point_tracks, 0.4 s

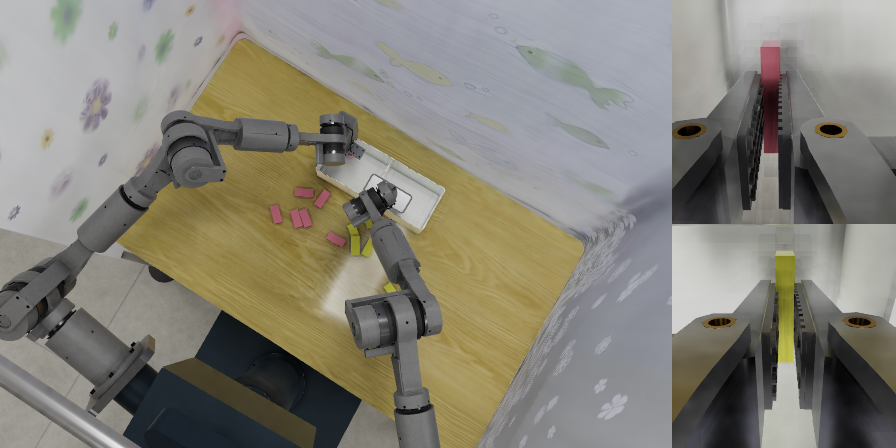R 127 -70 1424, 10 -4 99, -86 -51 7, 6. L 23 -177 1447, 10 5 99, -51 86 0, 6. Camera 1458, 0 -15 -99
0: (388.3, 194.0, 1.305)
1: (393.8, 197.3, 1.423)
2: (384.3, 191.7, 1.425)
10: (341.2, 141.4, 1.328)
11: (342.8, 155.5, 1.447)
12: (348.3, 146.2, 1.447)

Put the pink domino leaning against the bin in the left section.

0: (387.5, 196.5, 1.321)
1: (394.6, 201.1, 1.439)
2: (381.7, 193.4, 1.442)
10: (339.8, 144.9, 1.348)
11: (339.2, 161.3, 1.468)
12: (347.8, 146.8, 1.468)
